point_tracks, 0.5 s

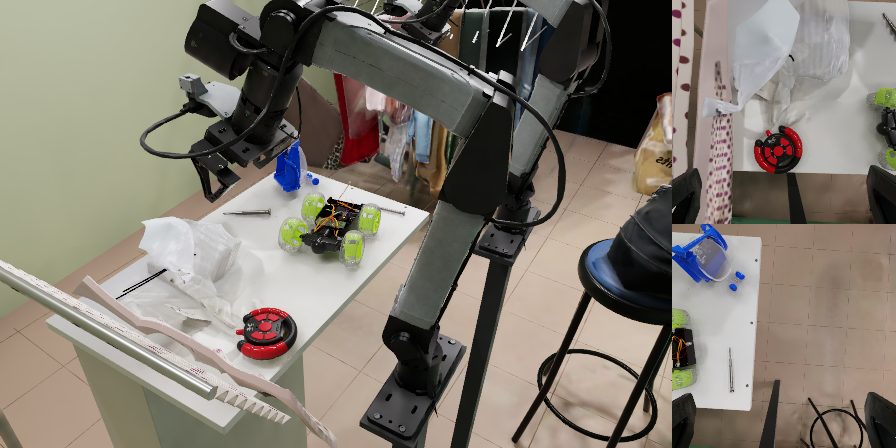R 146 -338 1124, -40 59 70, 50 -49 71, 98. L -135 -66 741, -38 60 71, 52 -50 70, 98. Camera 670, 0 -82 -58
0: (438.3, 8.6, 1.040)
1: (394.7, 67.6, 1.082)
2: (418.5, 51.4, 1.165)
10: (260.9, 109.2, 0.656)
11: (262.7, 157.3, 0.782)
12: (206.0, 195.4, 0.700)

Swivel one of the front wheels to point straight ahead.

10: (283.3, 112.0, 0.698)
11: (291.4, 164.2, 0.819)
12: (234.7, 191.0, 0.750)
